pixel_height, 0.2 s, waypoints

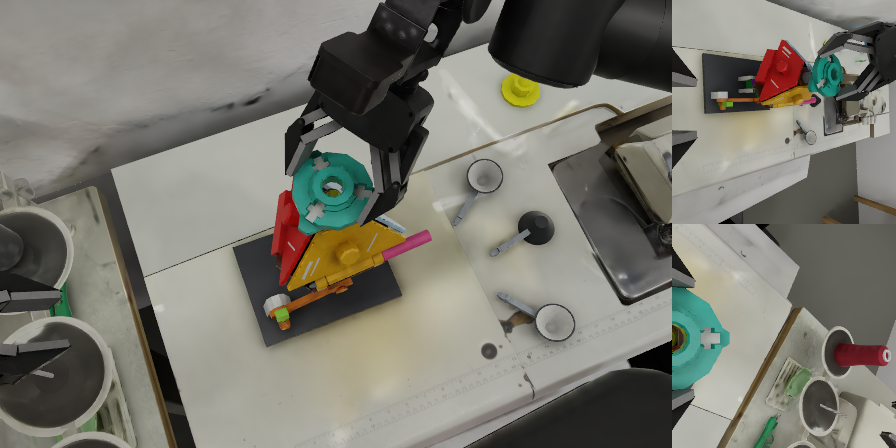R -5 515 222, -41 76 -51, -81 -4 58, 74. L -228 464 87, 67 71 22, 31 0 -95, 34. Camera 799, 0 94 35, 100 0 0

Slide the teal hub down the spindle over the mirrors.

R332193279500500500459 L042326335500500500501
